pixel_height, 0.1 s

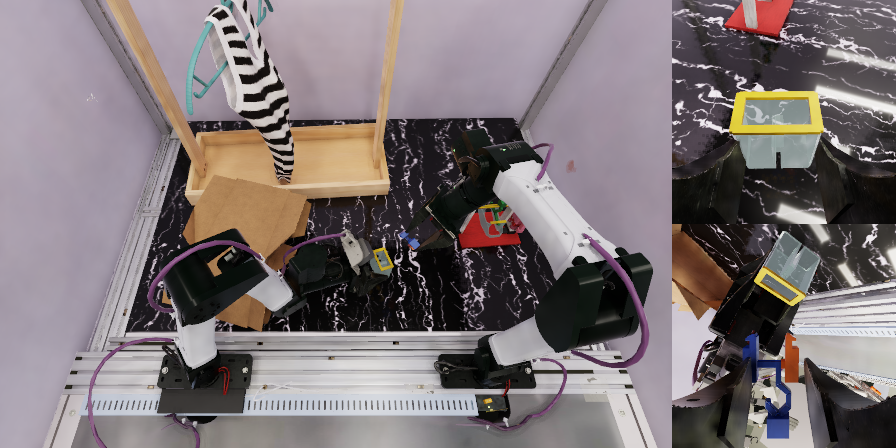R 149 650 352, -52 85 -2, 66 39 -65, 41. L 91 775 341, 94 12 31, 32 -2 -95, 54. Camera 853, -1 86 51, 100 2 0

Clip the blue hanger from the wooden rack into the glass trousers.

R410248190467518509459 L382266082502502499460
